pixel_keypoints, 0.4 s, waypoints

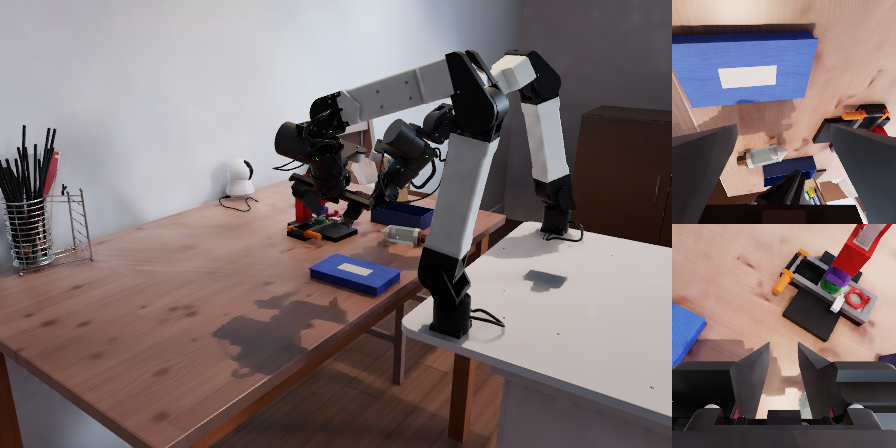R 79 -45 1331, -62 64 45, 17 -46 87, 26. L -4 -11 1119, 9 65 76, -85 -35 40, 69. Camera 502, 1 -94 -33

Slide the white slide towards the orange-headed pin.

R553442536513480553525472551 L492426500478479501518505499
